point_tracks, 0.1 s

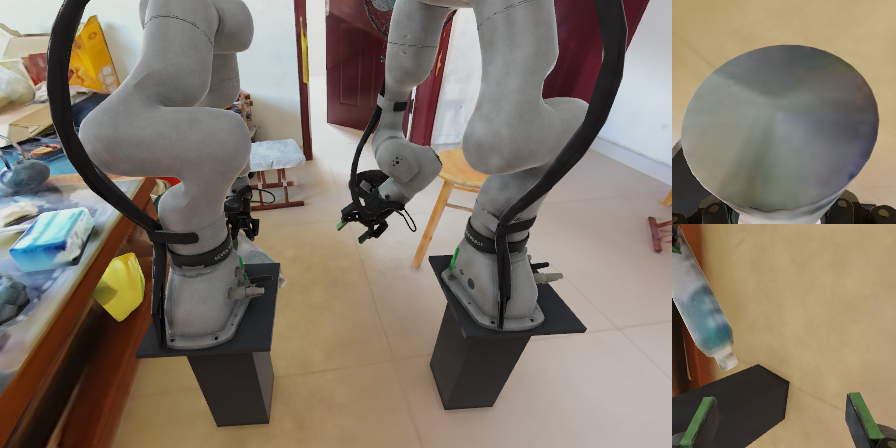R 38 35 989, -67 63 39, 72 45 53, 91. L -309 78 1065, 11 99 -5, 63 -4 78, 52. Camera 847, 0 -82 -57
0: (376.4, 210.4, 0.943)
1: (335.4, 227.5, 0.960)
2: (360.5, 242.9, 1.019)
10: (239.5, 211.8, 1.070)
11: (252.2, 246.5, 1.093)
12: (233.6, 248.6, 1.036)

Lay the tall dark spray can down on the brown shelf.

0: (386.8, 208.6, 0.938)
1: (344.5, 222.9, 0.960)
2: (369.3, 242.8, 1.006)
10: (233.6, 220.7, 1.071)
11: (234.1, 256.9, 1.067)
12: (225.5, 256.3, 1.043)
